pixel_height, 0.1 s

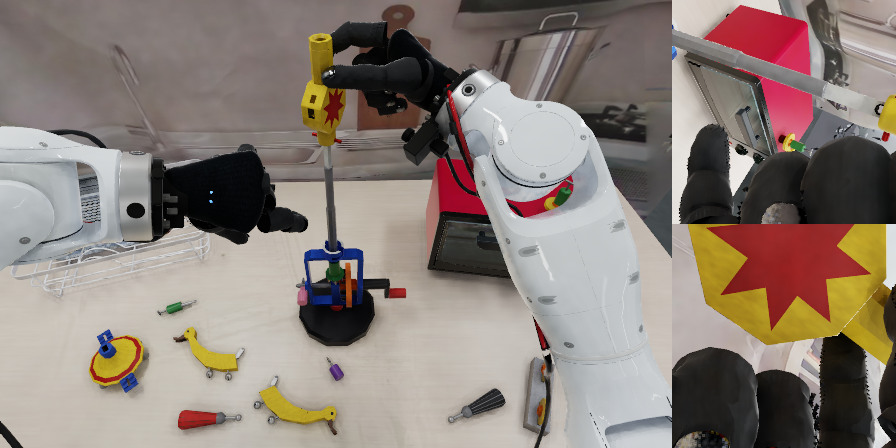R -18 174 408, -93 -27 -27, 28 -1 -96, 19, tips -1 -140 191, 3 -170 186, -4 -127 90, 6 -125 86, 10 -127 69. L -101 332 332, 1 85 53, 96 -16 24, 49, tips -40 128 191, -31 185 187, -11 134 94, -1 132 80, 10 126 67. Camera 697, -2 72 69, 100 3 0

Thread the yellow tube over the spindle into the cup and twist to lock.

R326071516500501500481t500500500i500500500m500500500r500500500 L266216366500500500501t501500500i501499500r500500500
